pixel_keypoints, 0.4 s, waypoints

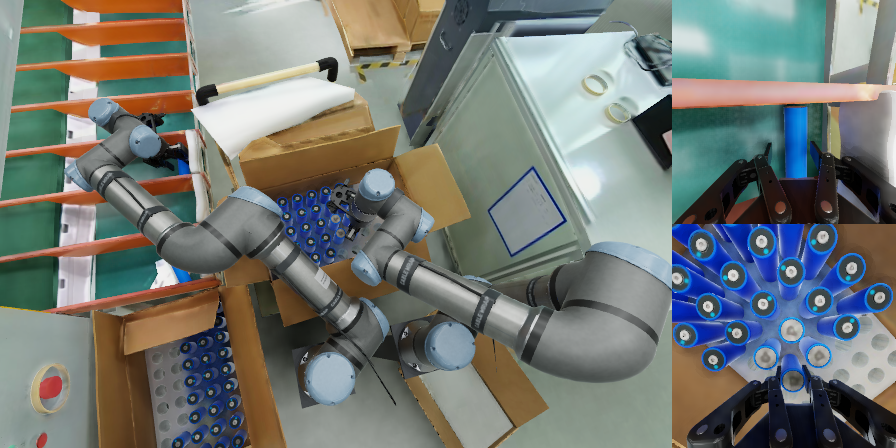R 56 17 1011, -12 35 93, 46 -81 37, 35. L -548 -208 1122, 20 28 94, 96 -27 -12, 63. Camera 1083, 11 -35 -93

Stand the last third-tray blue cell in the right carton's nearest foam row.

R526485487514521486523494492 L321386500
